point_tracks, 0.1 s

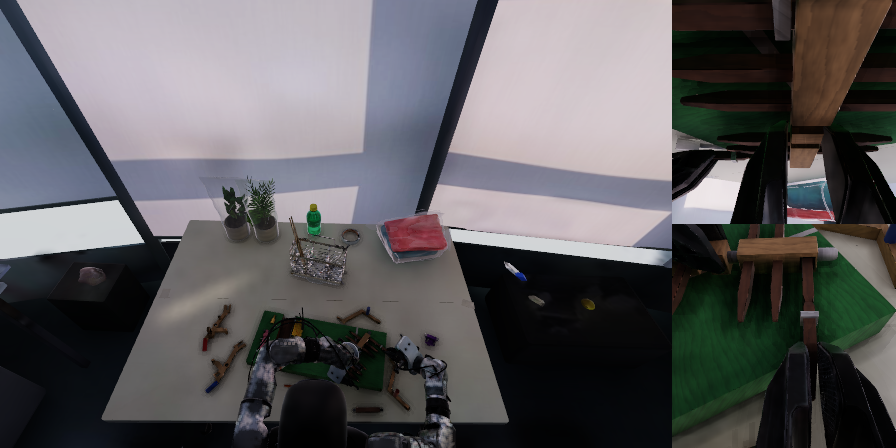R 169 414 1033, -69 -6 72, 62 -56 55, 6. L 61 411 1027, 29 31 91, -79 -46 41, 18. Camera 1073, 3 -69 -73
0: (421.2, 366.3, 0.947)
1: (386.2, 355.3, 1.026)
2: (390.5, 349.0, 1.041)
10: (345.2, 354.5, 0.918)
11: (350.3, 348.5, 1.034)
12: (359.9, 355.8, 1.019)

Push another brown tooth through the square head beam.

0: (418.5, 364.5, 0.949)
1: (384.4, 352.8, 1.031)
2: (387.7, 348.0, 1.041)
10: (344.8, 354.7, 0.918)
11: (351.9, 350.6, 1.031)
12: (357.0, 354.5, 1.023)
